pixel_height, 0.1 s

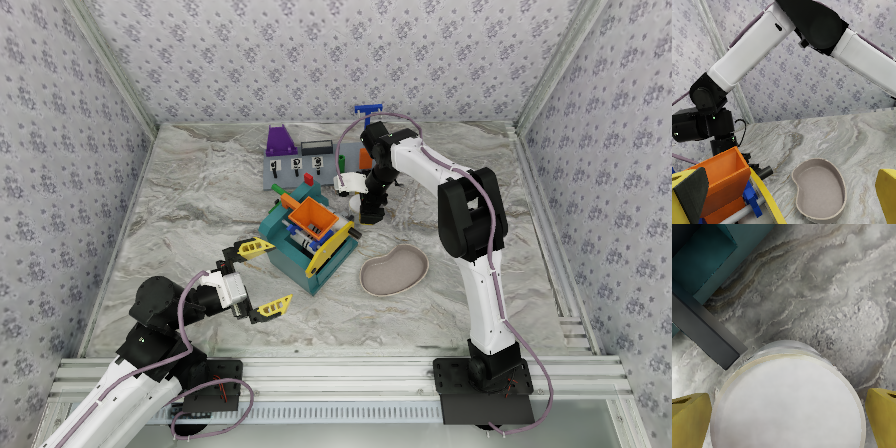R 59 808 527, -35 94 -3, -10 0 100, 78. L -107 594 248, 93 -8 35, 36 28 -89, 85. Camera 855, -1 86 50, 100 1 0

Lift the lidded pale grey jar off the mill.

R361206045500500499501 L278273261500500500501
